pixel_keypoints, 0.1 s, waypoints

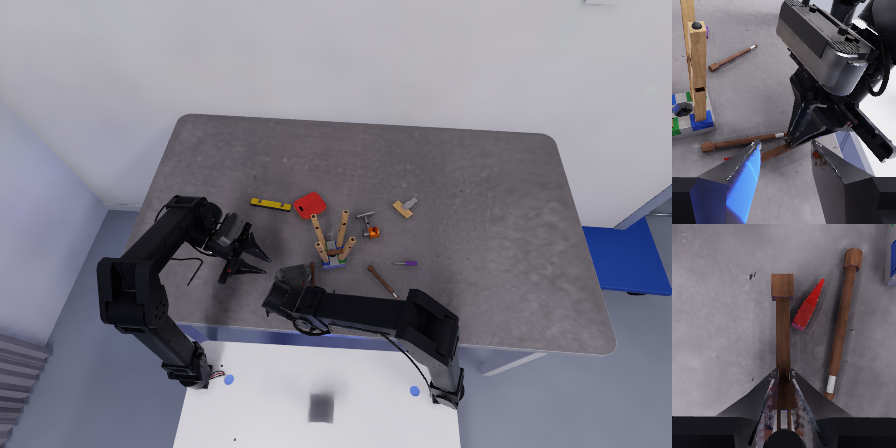R -96 196 960, -15 2 99, 97 -21 15, 8. L -176 101 885, 84 46 29, -22 77 -59, 32. Camera 973, 0 -50 -86

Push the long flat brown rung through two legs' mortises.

R485611470470601470477597471 L390534528429582529437553530
